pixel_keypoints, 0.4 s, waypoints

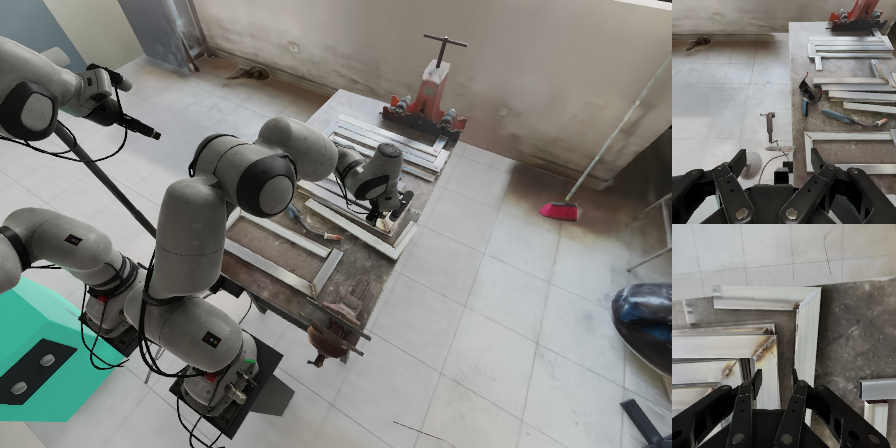R 150 -15 1103, 1 54 84, -57 69 -44, 45. L -549 -268 862, 25 13 96, 87 40 -28, 89. Camera 971, 0 -56 -83

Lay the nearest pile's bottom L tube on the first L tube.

R528469482531489485520509479
